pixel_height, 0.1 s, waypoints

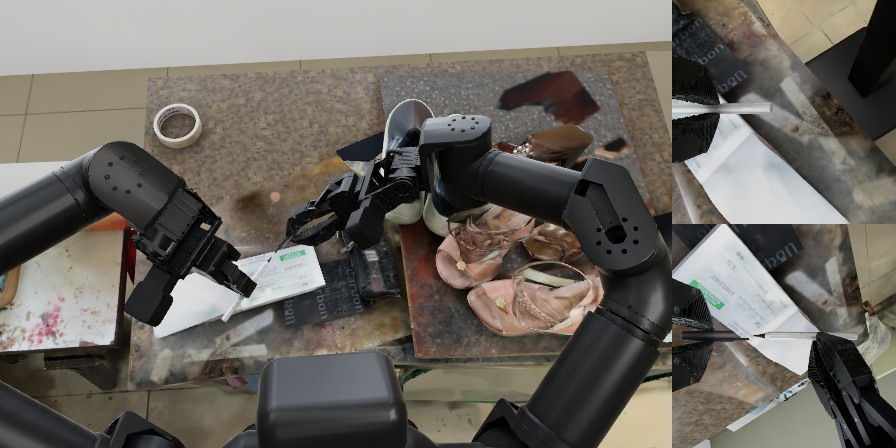R -67 897 367, -74 66 -15, -64 -61 48, 12. L -149 889 261, 25 96 -9, -84 26 48, 7. Camera 990, 1 92 40, 100 -1 0

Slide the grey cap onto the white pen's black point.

R293234094500500500488 L244287101500499500493
